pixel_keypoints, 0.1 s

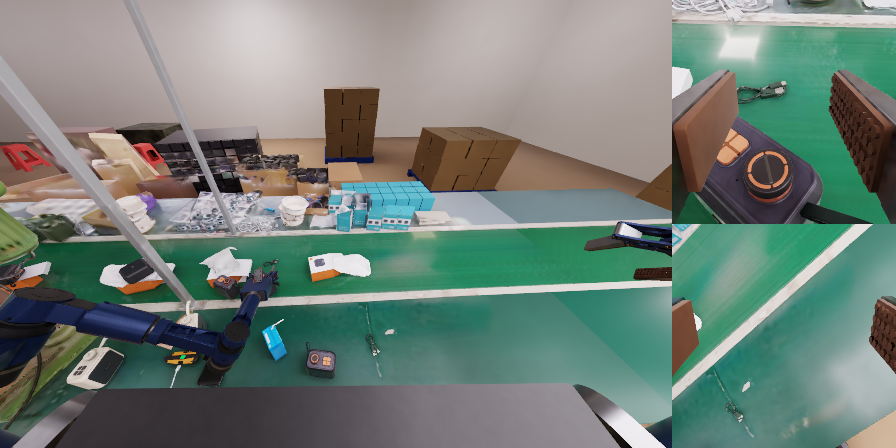R 510 66 348, 3 29 96, 78 59 -20, 75. L -286 189 776, -12 -25 96, 99 -7 11, 44. Base. Camera 760, 0 -79 -62

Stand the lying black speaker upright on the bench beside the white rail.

R883537500746530500801578500 L423592498442567503419571497 B500500500
